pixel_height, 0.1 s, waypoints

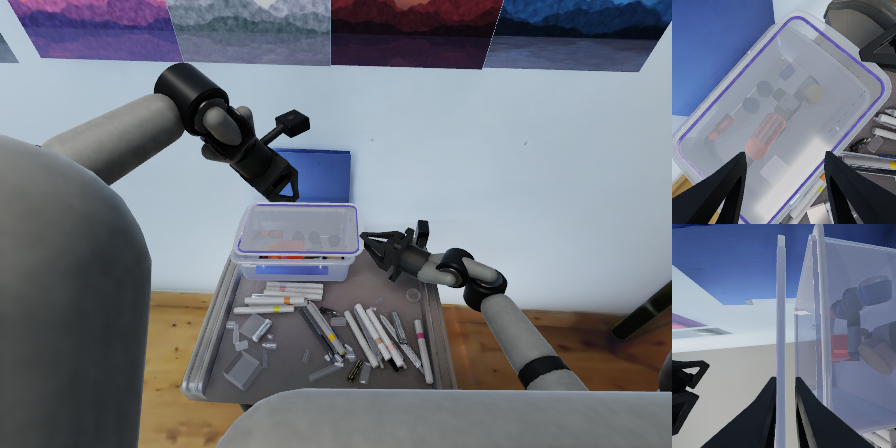R 67 516 471, -82 5 57, 0 100 -9, 11. L -90 389 476, 38 87 33, 67 -1 -75, 50. Base. Camera 629, 1 71 71, 100 -1 0

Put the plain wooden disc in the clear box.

R361238107500500499489 L285189240501500500501 B500500500
